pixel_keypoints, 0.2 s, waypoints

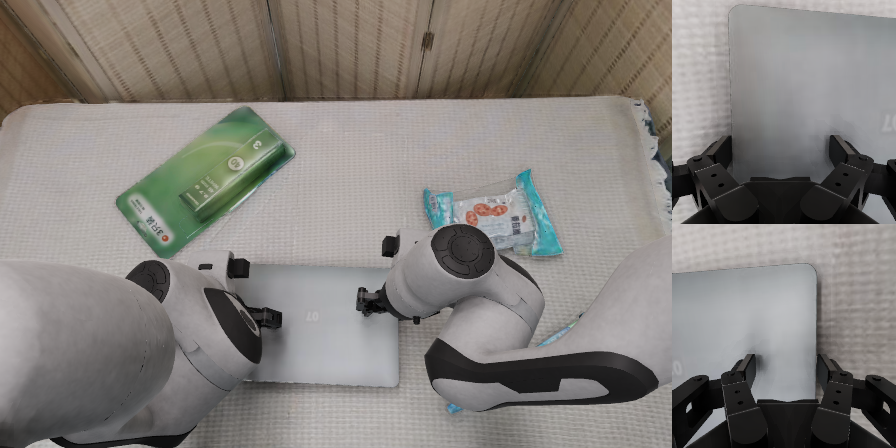R 87 154 833, -18 38 91, 98 15 13, 54. L -153 176 841, 20 32 93, 98 -5 -19, 85. Camera 863, -3 -41 -91

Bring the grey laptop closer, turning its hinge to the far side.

R554609496513631491549638496 L401635489461647485403649493
